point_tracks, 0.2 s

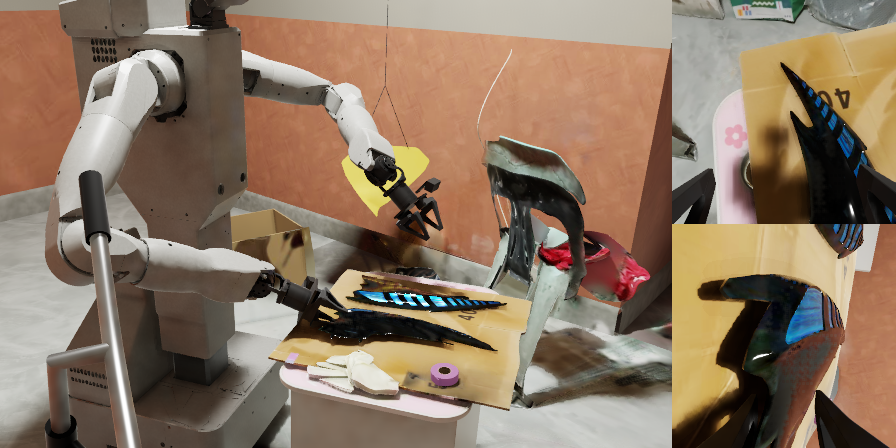R 10 221 1567, 90 42 15, 44 -84 -31, 35. L 251 18 1712, 63 76 -14, -53 29 -80, 89. Camera 791, 0 -94 -34
0: (294.8, 296.4, 1.549)
1: (335.1, 325.6, 1.576)
2: (345.4, 307.3, 1.559)
10: (402.5, 196.2, 1.729)
11: (423.2, 237.3, 1.668)
12: (440.6, 224.9, 1.755)

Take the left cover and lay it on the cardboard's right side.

0: (294.6, 296.7, 1.549)
1: (334.9, 326.0, 1.575)
2: (345.3, 307.4, 1.558)
10: (402.0, 196.8, 1.730)
11: (422.7, 238.0, 1.669)
12: (440.1, 225.5, 1.757)
